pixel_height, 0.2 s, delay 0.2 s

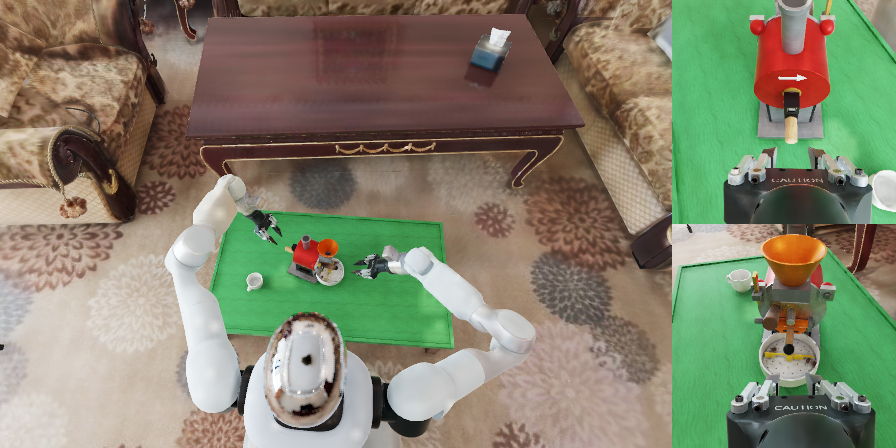R 102 1312 575, -67 70 22, 31 0 95, 33. L -199 1305 694, 46 86 -20, -39 -1 -92, 40. Camera 1651, 2 86 51, 100 -2 0

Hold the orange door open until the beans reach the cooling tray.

done
